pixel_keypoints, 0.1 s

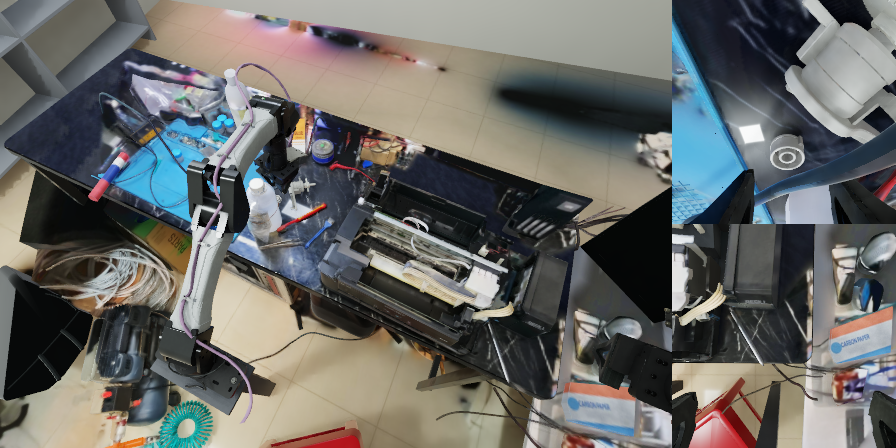R 425 202 455, 19 10 98, 91 36 -21, 90. L -160 -105 903, -7 58 81, 81 51 -30, 39. Camera 783, 0 -49 -87

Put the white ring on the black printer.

L439398505449453505435440502
